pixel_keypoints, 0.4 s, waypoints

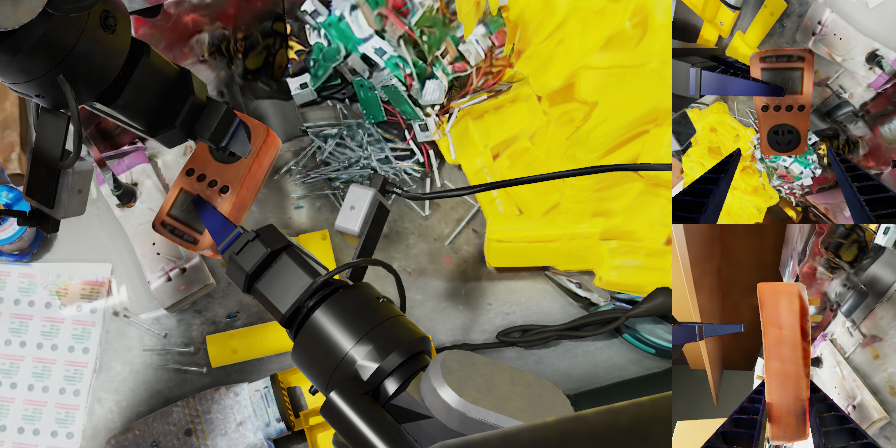R -109 -13 739, -62 -64 46, 35 30 89, 34. L -113 -76 695, 35 30 89, -80 -39 45, 88. Camera 843, 0 -31 -95

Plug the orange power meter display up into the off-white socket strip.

R458615500372472521382483480 L295275524331341518421405523
